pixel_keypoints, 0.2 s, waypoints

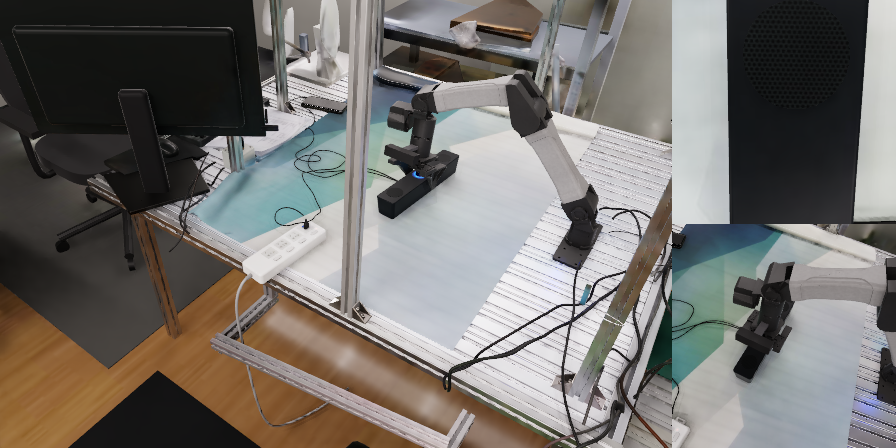R 241 -121 1522, -10 87 48, -74 -39 55, 74. Camera 914, 0 -77 -64

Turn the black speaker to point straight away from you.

R593374497598443499571425498
